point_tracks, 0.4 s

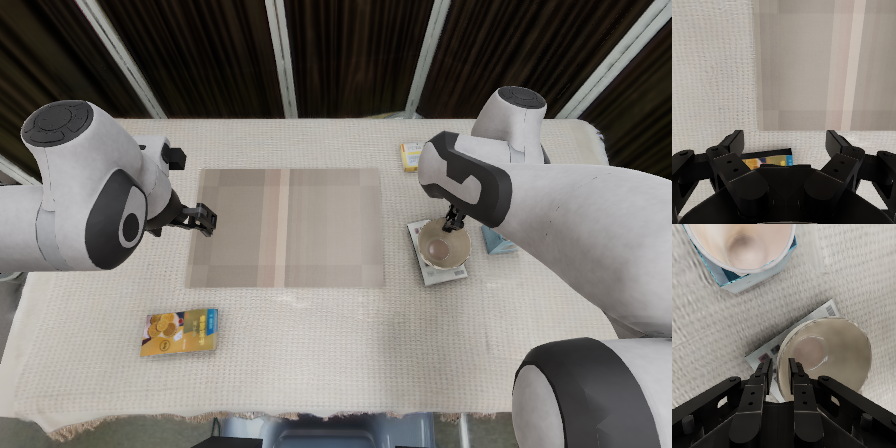R 248 -6 827, -7 55 83, -33 77 -54, 19. L -277 13 692, 1 36 93, 100 0 -1, 85. Camera 842, -1 -35 -94
0: (470.2, 186.5, 0.727)
1: (451.7, 214.6, 0.838)
2: (448.7, 228.3, 0.817)
10: (152.7, 204.3, 0.580)
11: (212.1, 231.0, 0.691)
12: (154.6, 231.1, 0.692)

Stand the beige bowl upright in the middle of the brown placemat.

0: (470.0, 186.2, 0.728)
1: (450.8, 217.4, 0.833)
2: (449.2, 224.6, 0.822)
10: (152.7, 204.3, 0.579)
11: (212.1, 231.0, 0.691)
12: (154.6, 231.1, 0.692)
